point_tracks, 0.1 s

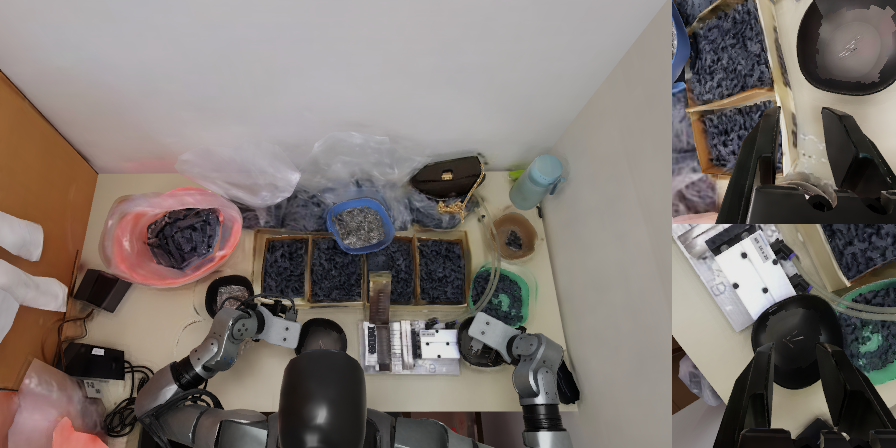R 308 239 979, -25 12 96, 52 -82 23, 28. L -98 199 1005, 53 11 84, -23 97 2, 29. Camera 1120, 0 -39 -92
0: (523.2, 349.1, 0.863)
1: (481.4, 351.6, 0.973)
2: (491.9, 331.1, 0.984)
10: (250.2, 322.5, 0.904)
11: (286.4, 330.2, 1.005)
12: (291.8, 307.7, 1.004)

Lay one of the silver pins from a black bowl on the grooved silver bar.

0: (522.1, 344.3, 0.869)
1: (483.0, 350.1, 0.979)
2: (492.1, 328.9, 0.991)
10: (260.1, 321.8, 0.904)
11: (288.8, 333.2, 1.009)
12: (298.0, 312.3, 1.009)
